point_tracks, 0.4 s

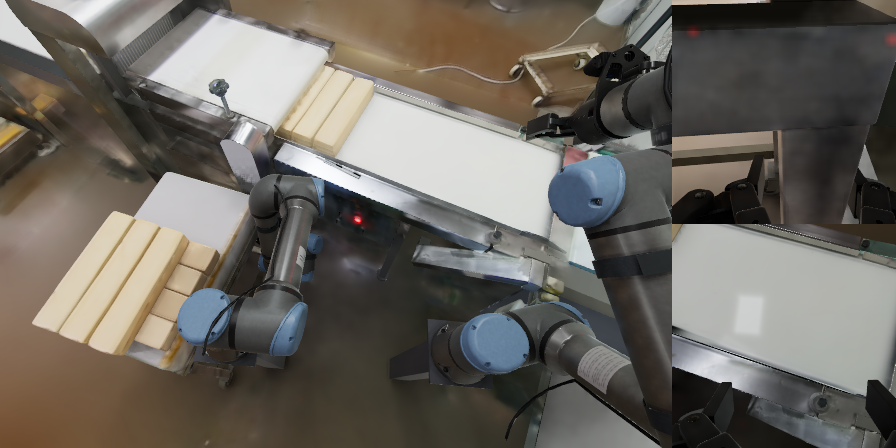R 431 -172 652, 3 -4 100, 99 10 -2, 88. L -341 31 1415, -86 -16 48, 39 -82 42, 52. Camera 920, 2 -46 -89
0: (597.1, 121.9, 0.532)
1: (523.7, 135.7, 0.653)
2: (577.8, 140.7, 0.651)
10: (278.9, 235.9, 1.357)
11: (261.6, 224.2, 1.430)
12: (253.4, 238.0, 1.400)

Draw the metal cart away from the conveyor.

10: (278.0, 235.9, 1.360)
11: (260.7, 224.4, 1.433)
12: (252.6, 238.0, 1.403)
